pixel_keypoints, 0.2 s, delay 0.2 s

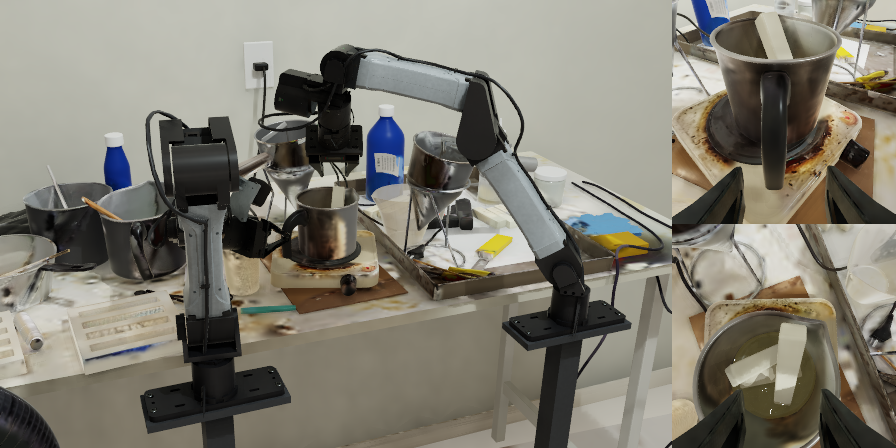R -4 -102 1435, -1 57 82, 100 0 1, 44. L -112 18 1382, 69 2 73, 71 23 -67, 47. Camera 675, 0 -92 -38

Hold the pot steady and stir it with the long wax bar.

R502353530487423523517426520 L397501516459508517437495513
